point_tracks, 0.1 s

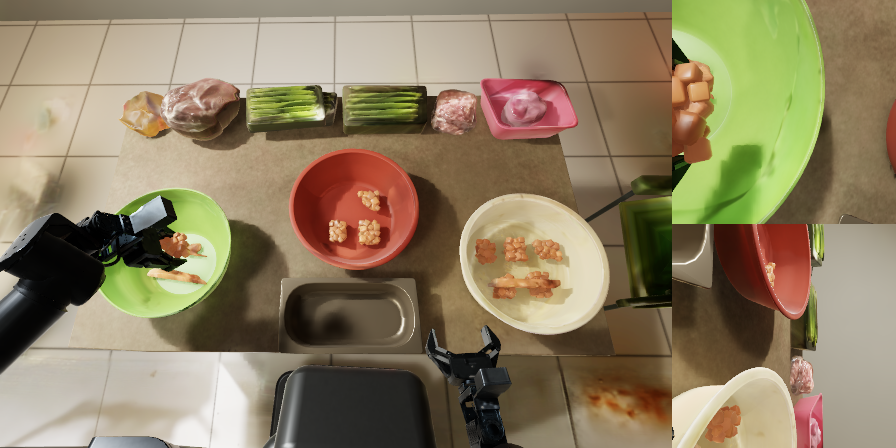R 261 217 796, -6 -79 61, 100 -6 2, 107. L -364 60 828, 34 19 92, 41 85 -33, 58. Camera 947, -2 -37 -93
0: (471.4, 381.2, 0.723)
1: (427.0, 325.2, 0.795)
2: (484.6, 321.5, 0.797)
10: (130.4, 242.5, 0.718)
11: (180.5, 265.6, 0.815)
12: (171.4, 235.4, 0.841)

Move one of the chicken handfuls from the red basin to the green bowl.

10: (123.9, 254.3, 0.737)
11: (172.4, 276.1, 0.834)
12: (166.3, 248.4, 0.859)
